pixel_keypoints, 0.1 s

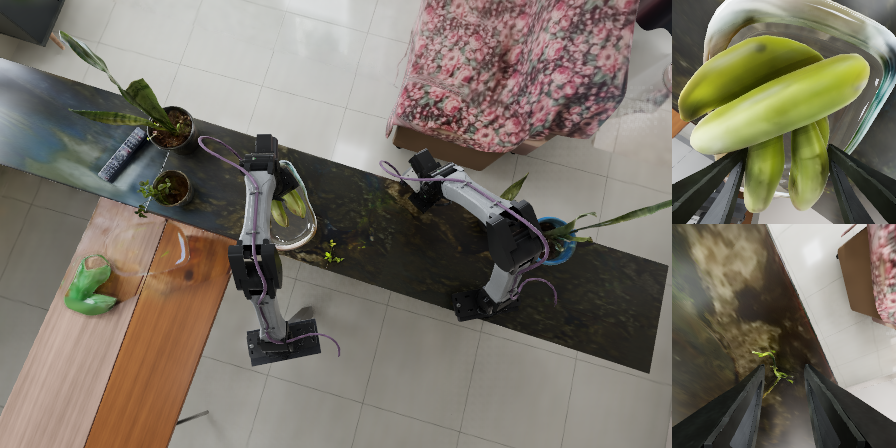R 274 -75 1147, 0 17 99, 73 -68 12, 39. L -174 -87 1071, 0 20 98, 81 -58 11, 78. Camera 1134, 0 -15 -99

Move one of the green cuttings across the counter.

R595450500579473500590457500 L433435474448444475433461481
